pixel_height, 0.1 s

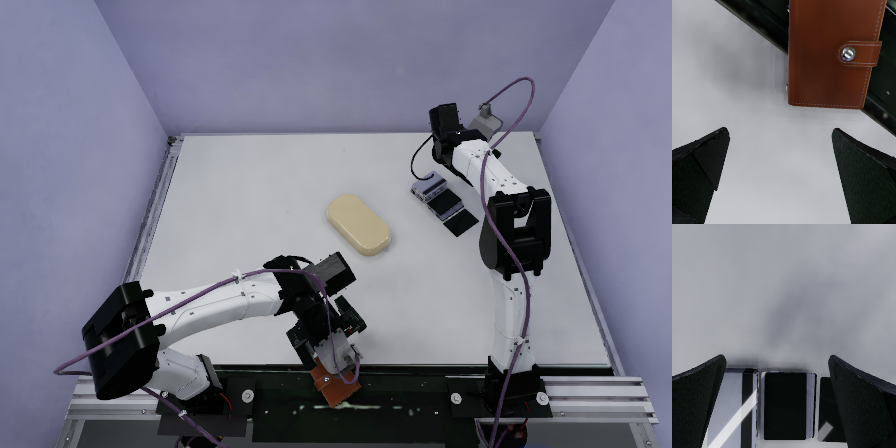R 324 782 669, 62 62 49, 63 0 -78, 86. L -30 810 232, 37 88 -30, -81 15 -56, 85. Camera 885, -2 84 53, 100 2 0

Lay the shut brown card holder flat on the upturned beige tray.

R466167102500500500501 L324354065486502508501
